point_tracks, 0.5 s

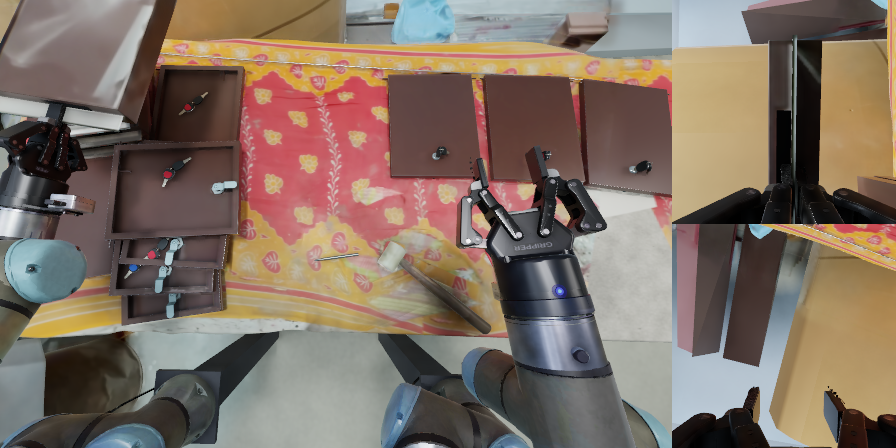R 201 -73 317, -9 -97 24, -97 15 21, 56. L -473 -188 456, 15 -98 14, -2 14 99, 5. Camera 730, 0 -19 -98
0: (532.7, 264.1, 0.288)
1: (541.4, 156.6, 0.309)
2: (471.3, 169.0, 0.325)
10: (37.4, 180.9, 0.439)
11: (66.0, 117.6, 0.468)
12: (51.4, 109.7, 0.444)

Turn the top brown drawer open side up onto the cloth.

0: (498.5, 253.0, 0.312)
1: (519.0, 147.7, 0.313)
2: (450.4, 159.0, 0.332)
10: (37.9, 179.6, 0.422)
11: (69.0, 113.7, 0.449)
12: (56.9, 106.9, 0.429)
